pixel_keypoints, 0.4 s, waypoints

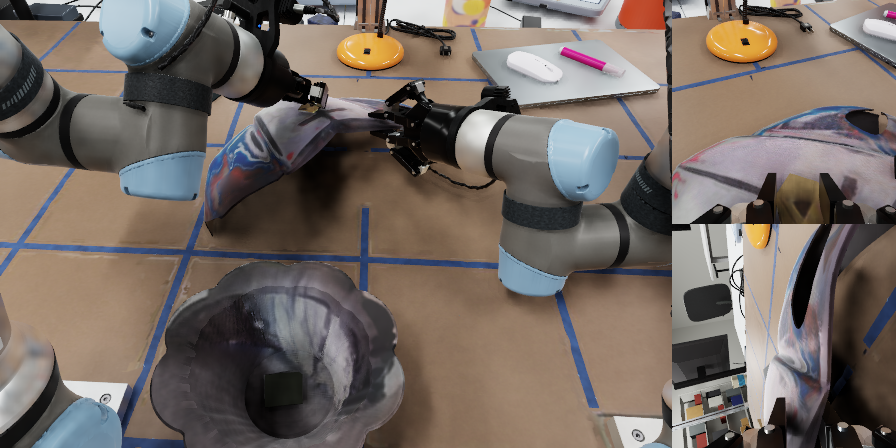R 63 -152 677, -61 -28 74, 14 88 45, 22. L -35 -188 677, 45 -4 89, 85 30 -42, 30. Camera 481, -1 -68 -73

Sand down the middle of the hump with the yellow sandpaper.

R604364499542340507542359493 L424277517477310524466307505
